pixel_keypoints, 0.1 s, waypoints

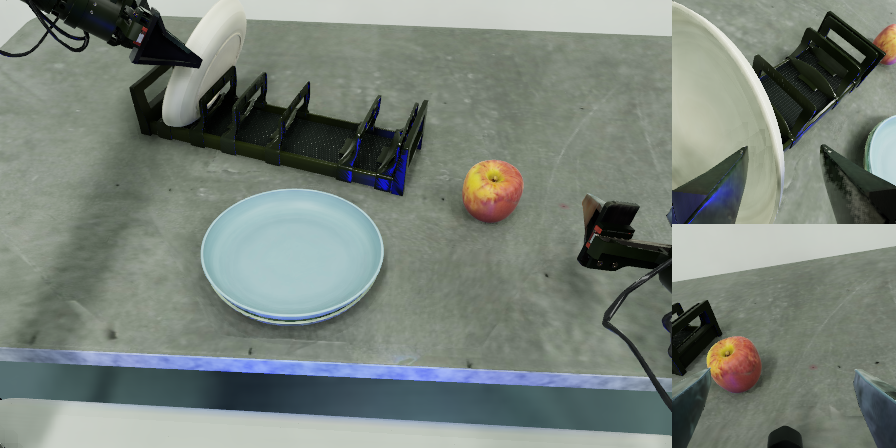R 283 -11 514, -9 -50 86, 98 13 18, 88. L -180 -203 652, 75 29 59, 43 46 -77, 44. Camera 474, 2 -71 -70

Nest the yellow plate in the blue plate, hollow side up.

R872596500 L251174503358263502344245507
